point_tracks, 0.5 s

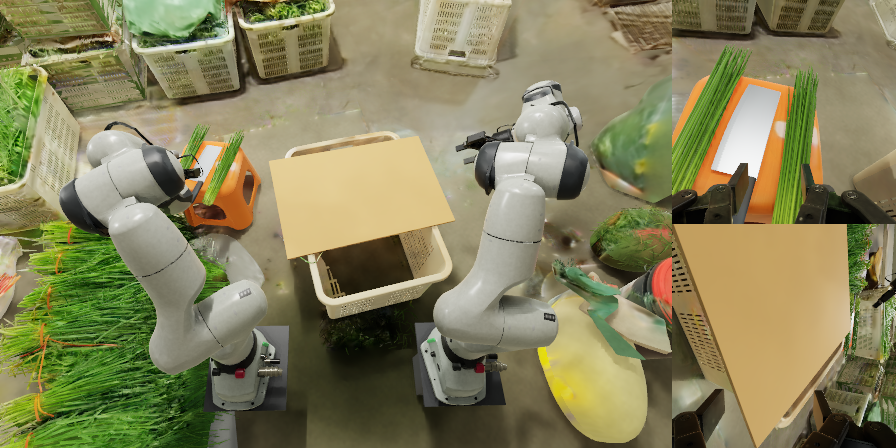R 430 -236 1337, -82 21 53, -56 -42 -71, 76. L -518 -189 1398, 25 -30 92, 96 -6 -28, 48. Camera 1205, 0 -46 -89
0: (497.3, 144.3, 1.273)
1: (465.5, 162.9, 1.371)
2: (456.2, 147.6, 1.303)
10: (170.6, 177.9, 1.288)
11: (200.1, 170.7, 1.389)
12: (184.0, 172.5, 1.408)

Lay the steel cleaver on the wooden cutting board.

0: (497.0, 144.2, 1.274)
1: (465.2, 162.7, 1.371)
2: (455.9, 147.5, 1.303)
10: (172.8, 181.5, 1.325)
11: (200.0, 175.1, 1.431)
12: (183.0, 172.4, 1.440)
